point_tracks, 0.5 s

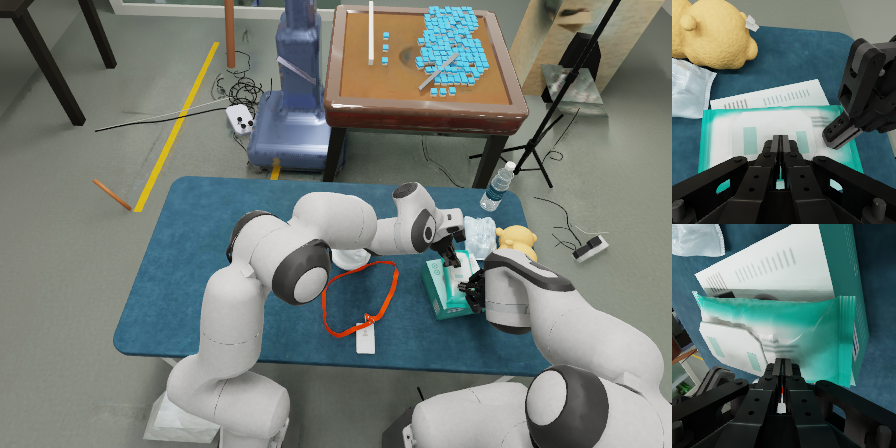R 377 186 1110, -35 1 94, -21 97 -9, 1. L 358 115 1133, 56 61 55, -12 72 -68, 1. Camera 1169, 1 -56 -83
0: (494.8, 294.0, 0.998)
1: (465.0, 283.8, 1.111)
2: (463.7, 290.9, 1.110)
10: (438.9, 238.5, 1.066)
11: (455.8, 265.0, 1.125)
12: (455.2, 259.4, 1.140)

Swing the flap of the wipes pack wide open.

0: (492.6, 295.7, 1.008)
1: (463.2, 287.8, 1.122)
2: (462.3, 294.7, 1.119)
10: (436.7, 253.6, 1.045)
11: (442.6, 275.6, 1.132)
12: (441.6, 269.5, 1.144)
